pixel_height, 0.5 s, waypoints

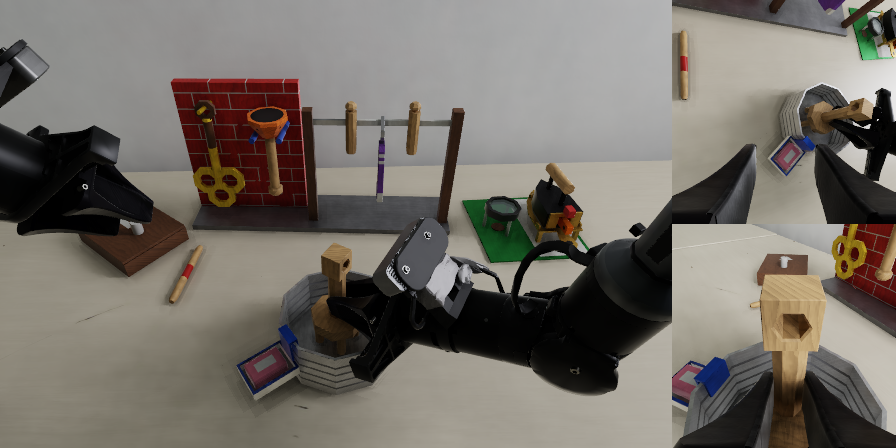R 3 369 333, -79 34 51, 54 0 84, 18. L -189 231 310, 50 76 42, 87 -46 -19, 37. Camera 452, -1 62 78, 100 2 0

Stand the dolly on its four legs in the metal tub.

R346305078500499499482 L121213221500500500501
